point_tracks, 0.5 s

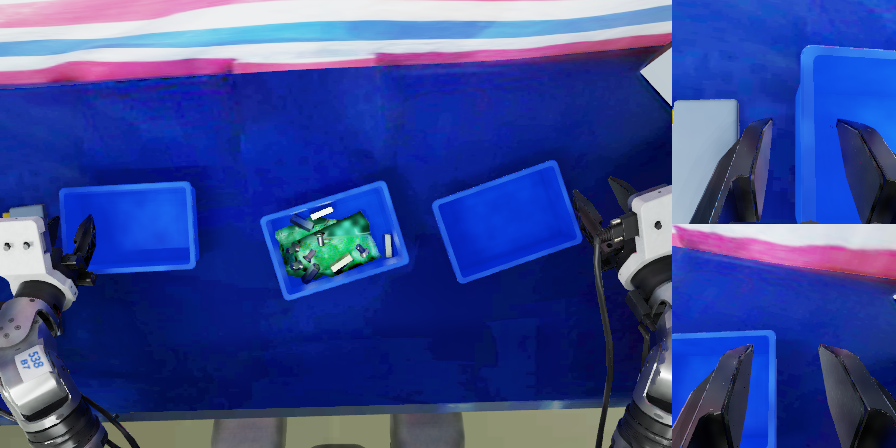R 270 -33 767, -32 -75 58, 94 -33 9, 36. L -301 0 843, 5 -71 70, 99 -5 -12, 36. Camera 877, 0 3 -100
0: (664.2, 284.7, 0.697)
1: (572.6, 201.2, 0.764)
2: (622.2, 183.6, 0.769)
10: (36.8, 307.3, 0.759)
11: (95.2, 222.6, 0.840)
12: (48.2, 225.0, 0.847)

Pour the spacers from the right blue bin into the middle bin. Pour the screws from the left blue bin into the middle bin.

0: (664.3, 284.7, 0.696)
1: (572.4, 201.3, 0.764)
2: (622.7, 183.4, 0.769)
10: (12.0, 316.1, 0.722)
11: (76.5, 223.6, 0.798)
12: (26.8, 223.8, 0.804)
